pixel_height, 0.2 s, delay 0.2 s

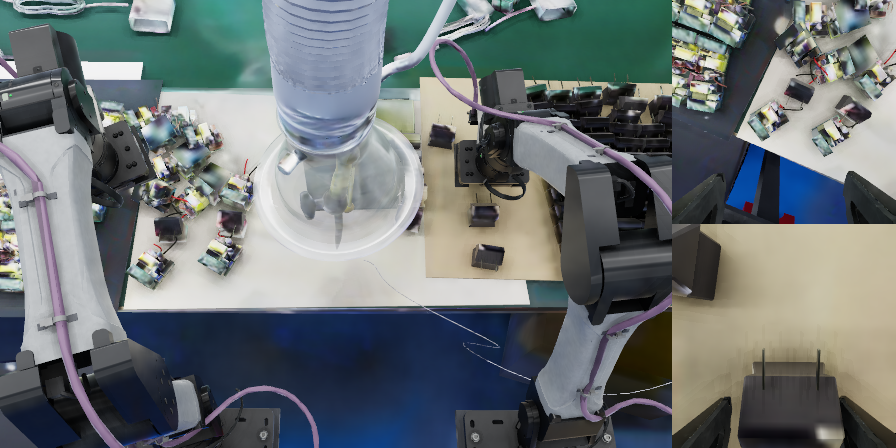R 235 884 492, 1 95 30, 100 -1 0, 55. L -271 666 355, -10 97 23, 90 -2 44, 60. Camera 909, 0 91 41, 100 0 0

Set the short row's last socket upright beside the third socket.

R484144089501479500494 L081221175475421477499
